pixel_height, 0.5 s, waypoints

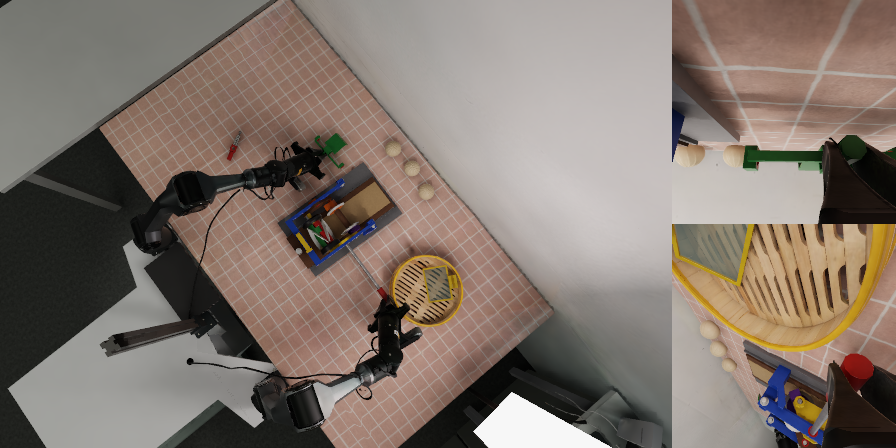R 157 1308 -44, 7 75 66, -70 51 -51, 18. L -48 1361 426, 57 68 46, -64 1 77, 15. Camera 1400, 0 99 14, 100 0 0

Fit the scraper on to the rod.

R388302091500500500482 L321154047502499500485
